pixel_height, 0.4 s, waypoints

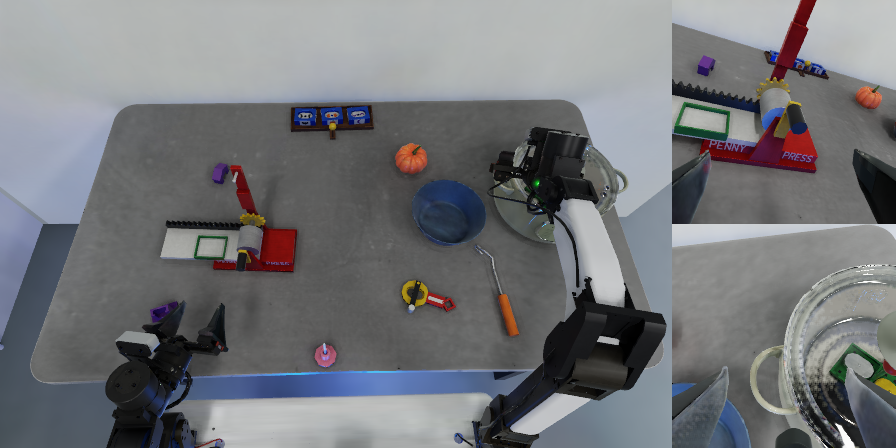R 399 708 515, 14 68 72, 98 0 -19, 71. L -250 751 219, 26 23 94, 91 -37 -17, 88. Camera 914, 0 88 47, 100 0 0

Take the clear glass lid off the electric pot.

R557166218503513499499 L201309163
